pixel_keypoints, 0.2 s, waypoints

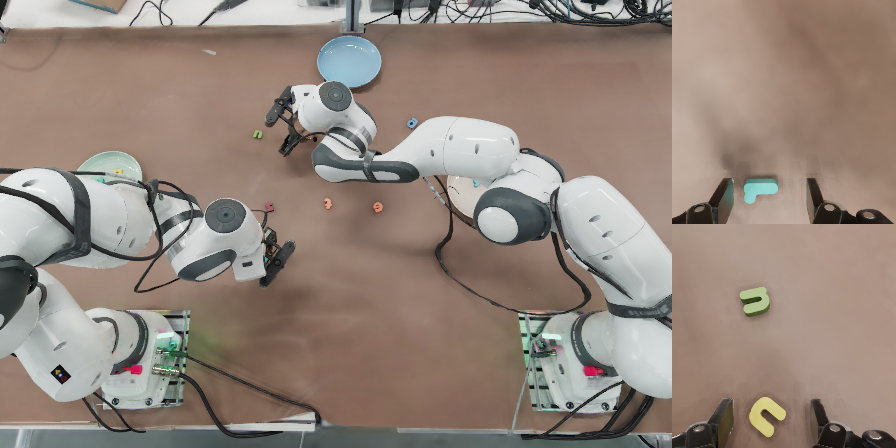R -134 -241 1161, -38 8 92, 48 -83 28, 55. L -194 98 1043, 3 33 94, -53 81 -26, 53. Camera 1036, -2 -33 -94

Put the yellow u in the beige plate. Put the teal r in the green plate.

R466359504447391504459364502 L418536509420570508434540507
